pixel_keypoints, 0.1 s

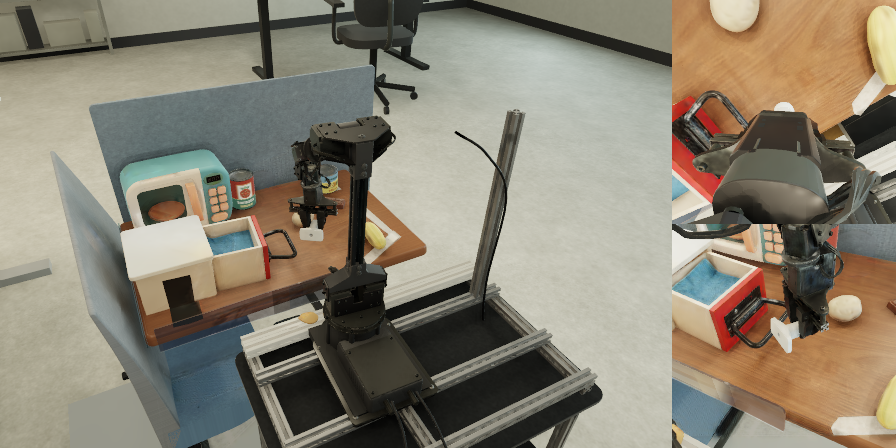R -45 1 995, 1 83 56, 99 8 -13, 18. Camera 652, 0 -82 -57

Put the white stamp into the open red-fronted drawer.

R461400469459479474471483472
